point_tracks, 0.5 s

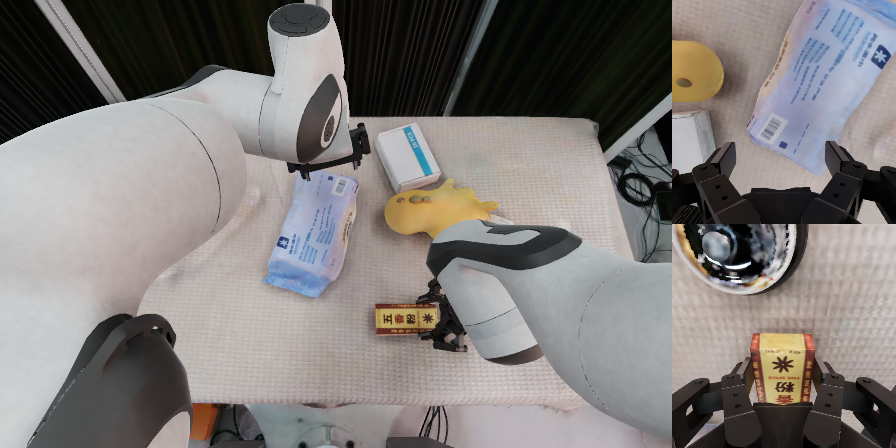R 163 171 809, -44 33 84, 1 93 -37, 50. L -9 -99 799, 10 41 91, -97 24 0, 79. Camera 845, 2 -36 -93
0: (471.3, 306.0, 0.709)
1: (424.2, 298.7, 0.822)
2: (427.3, 337.7, 0.797)
10: (322.6, 129.0, 0.690)
11: (304.1, 175.7, 0.799)
12: (357.8, 162.5, 0.799)

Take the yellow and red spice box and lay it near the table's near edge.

0: (469.0, 306.3, 0.714)
1: (424.3, 309.7, 0.821)
2: (425.7, 326.3, 0.810)
10: (335.7, 109.4, 0.736)
11: (310.6, 146.9, 0.849)
12: (362.3, 152.3, 0.843)
